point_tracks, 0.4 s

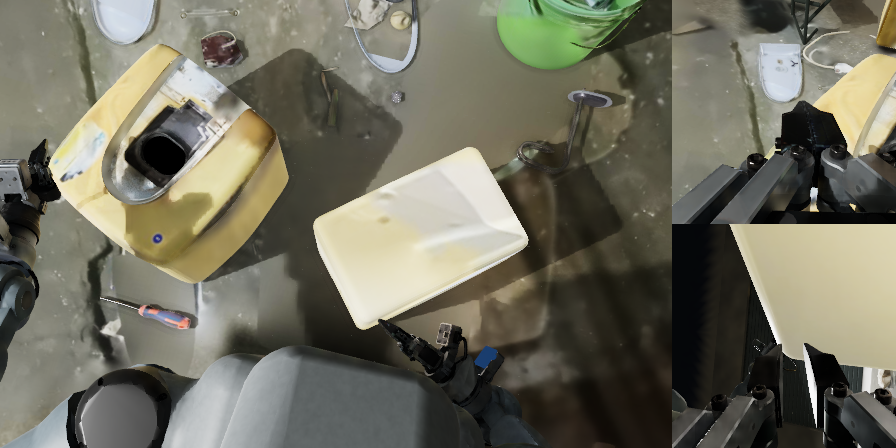R 88 182 1166, -76 -61 -23, -29 0 96, 15. L -483 -133 1061, -3 -80 60, 100 -3 0, 0. Camera 1443, 0 -21 -98
0: (431.8, 360.6, 1.193)
1: (387.9, 325.1, 1.149)
2: (380.9, 322.1, 1.182)
10: (26.3, 199.8, 0.989)
11: (51.1, 143.4, 1.061)
12: (39.1, 143.8, 1.061)

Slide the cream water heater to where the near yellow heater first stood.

0: (427.7, 351.8, 1.193)
1: (385.3, 316.6, 1.143)
2: (377.8, 313.1, 1.177)
10: (26.4, 199.8, 0.989)
11: (51.3, 143.5, 1.061)
12: (39.2, 143.9, 1.061)
